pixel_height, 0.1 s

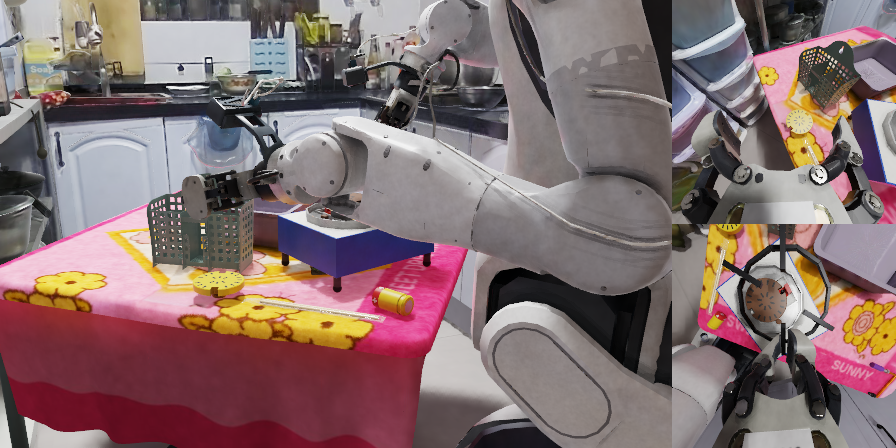R 73 176 1118, -48 88 -5, -8 1 100, 6. L -170 202 872, -73 29 62, 65 0 76, 126. Camera 395, 0 28 96, 100 0 0

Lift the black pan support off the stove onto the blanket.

R375144221499504502494
